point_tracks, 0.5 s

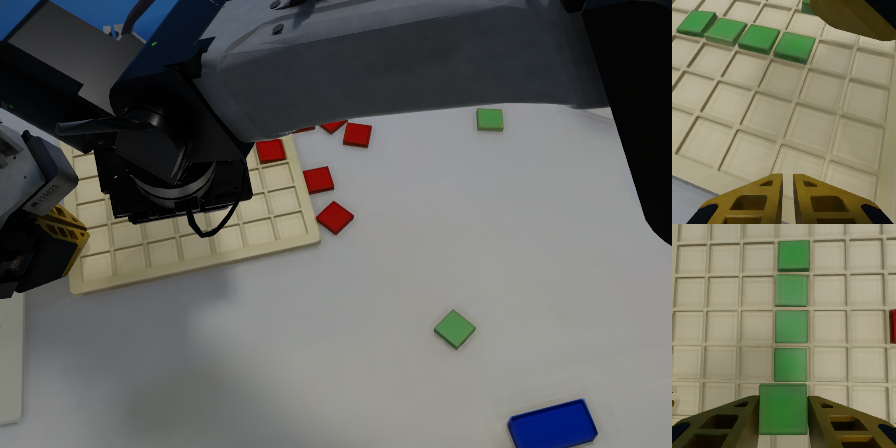R -130 -35 606, -19 6 98, 96 -18 19, 22. L -221 10 623, 63 -4 77, 56 71 -43, 4. Camera 546, 0 -55 -84
0: (171.9, 158.9, 0.488)
1: (150.0, 185.6, 0.601)
2: (202.4, 176.6, 0.610)
10: (-80.0, 243.8, 0.531)
11: (78.5, 245.9, 0.618)
12: (66.8, 225.4, 0.629)

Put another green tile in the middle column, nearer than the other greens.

0: (172.9, 181.1, 0.501)
1: (172.0, 200.4, 0.618)
2: (196.0, 196.0, 0.621)
10: (-75.4, 256.4, 0.533)
11: (79.8, 264.5, 0.622)
12: (68.4, 244.6, 0.633)
